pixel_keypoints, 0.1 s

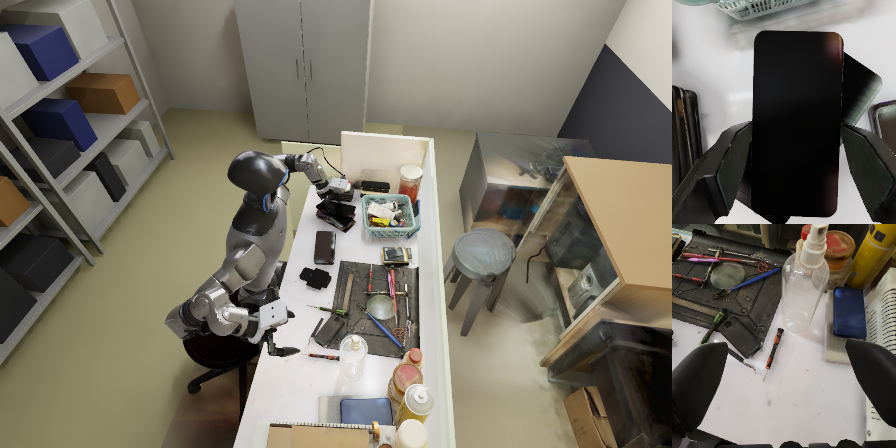R -98 254 842, 80 29 53, 18 73 -66, 82. L 0 -66 1349, 46 70 55, -27 70 -66, 61. Camera 1002, 0 -69 -73

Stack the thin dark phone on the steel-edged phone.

R411652500 L485437499497484501503465496
